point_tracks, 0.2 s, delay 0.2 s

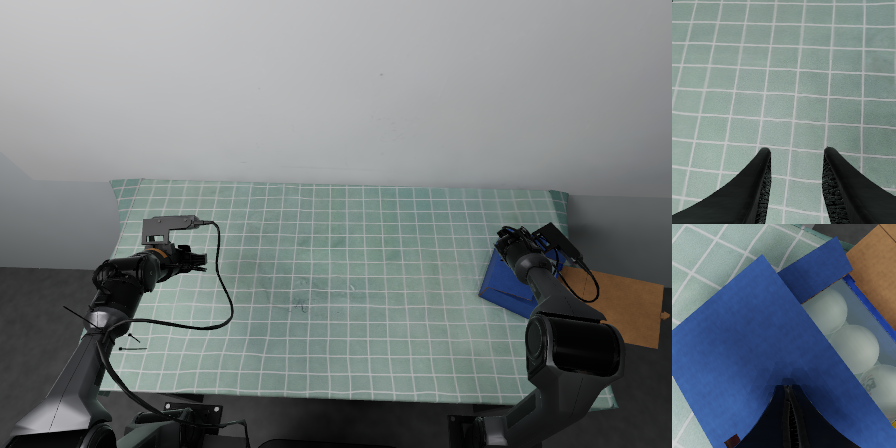R 444 83 893, 47 18 87, 48 77 -42, 0. L -332 63 800, -10 -10 99, 99 -4 10, 29. Camera 911, 0 -50 -87
0: (522.1, 253.5, 0.789)
1: (521.2, 255.8, 0.897)
2: (527.1, 262.7, 0.889)
10: (158.2, 266.0, 0.681)
11: (190.8, 253.3, 0.802)
12: (166.9, 254.4, 0.798)

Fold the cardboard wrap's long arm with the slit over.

0: (521.7, 256.2, 0.798)
1: (520.6, 259.5, 0.906)
2: (526.4, 266.3, 0.898)
10: (158.3, 265.9, 0.682)
11: (191.1, 253.1, 0.803)
12: (166.7, 254.3, 0.798)
